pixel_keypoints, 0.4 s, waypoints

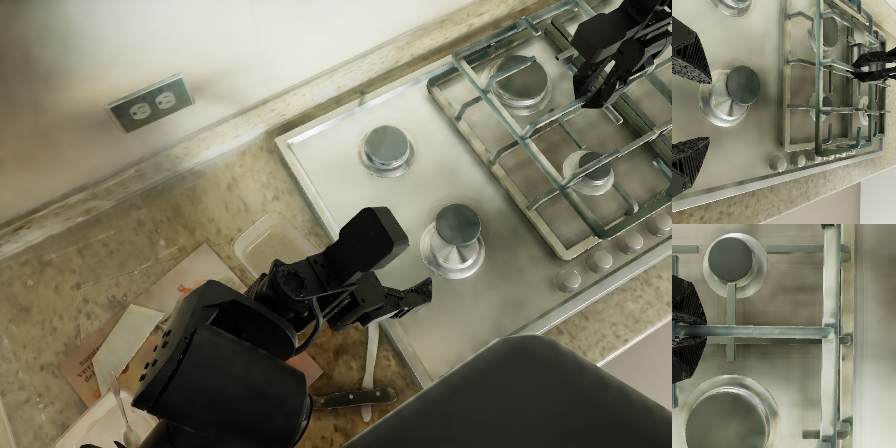R 415 -207 854, -4 41 91, -49 -80 33, 10. L 102 52 664, 66 -11 74, 49 81 -32, 49. Camera 814, 0 -37 -93

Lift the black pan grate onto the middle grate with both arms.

R784239507749321508741309505 L519587500591591501565529499
